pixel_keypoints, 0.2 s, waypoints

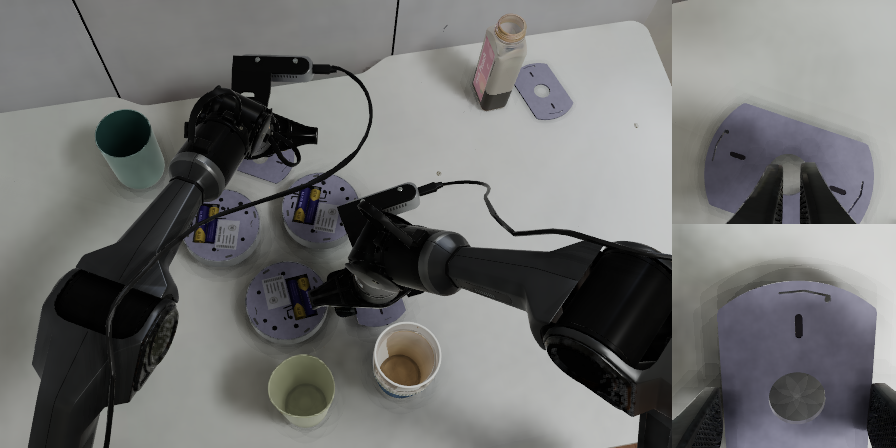R 49 84 951, 1 27 96, 96 -27 7, 61. L -104 -116 1010, 1 -4 100, 100 5 0, 7. Camera 941, 0 -39 -92

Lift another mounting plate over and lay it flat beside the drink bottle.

R540556475505596478559575480 L412358500430371500415369500
